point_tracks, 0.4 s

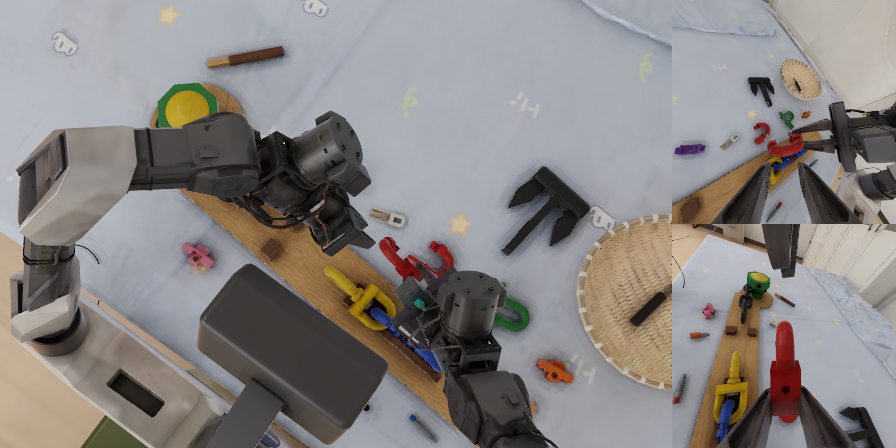R 109 71 996, -22 -48 85, 71 -68 -20, 22. L 35 10 936, 59 36 72, 30 73 -62, 28. Camera 1190, 0 -18 -98
0: (446.5, 329.2, 0.893)
1: (404.8, 286.6, 1.000)
2: (427.3, 266.0, 0.991)
10: (304.8, 195.1, 0.850)
11: (369.5, 245.6, 0.921)
12: (357.3, 218.4, 0.951)

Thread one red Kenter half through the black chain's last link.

0: (469.8, 325.5, 0.892)
1: (418.2, 286.3, 0.993)
2: (431.0, 280.2, 0.997)
10: (305.3, 215.5, 0.848)
11: (371.3, 258.4, 0.924)
12: (372.3, 222.1, 0.939)
